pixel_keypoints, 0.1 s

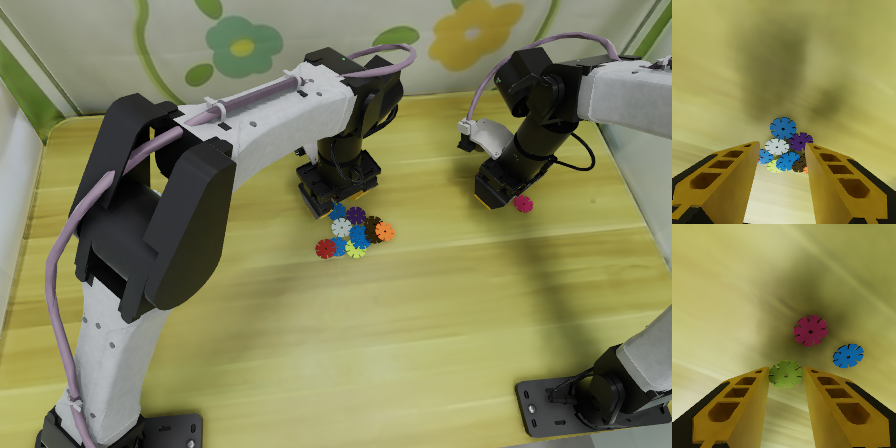R 261 -53 698, -5 43 90, 77 -56 31, 31. L 2 -36 667, -2 45 89, 85 -47 26, 45. Camera 621, 5 -44 -90

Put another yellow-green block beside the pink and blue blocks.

R690403517650479513667456511 L505405517515451520485492508
